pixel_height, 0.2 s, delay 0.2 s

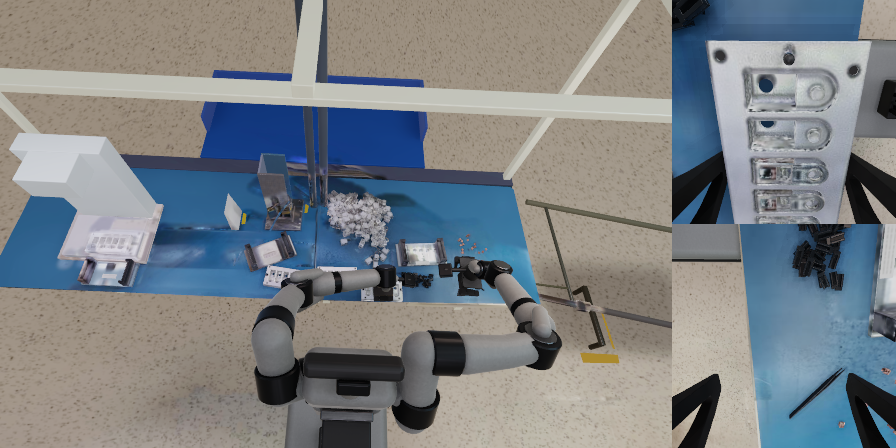R 451 1242 453, -14 99 1, 3 -1 100, 89. L 195 1334 454, 9 100 -1, -1 -1 -100, 77. Camera 1352, 2 88 48, 100 -2 0

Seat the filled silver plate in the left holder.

R459282111500500500501 L382288033500500500485
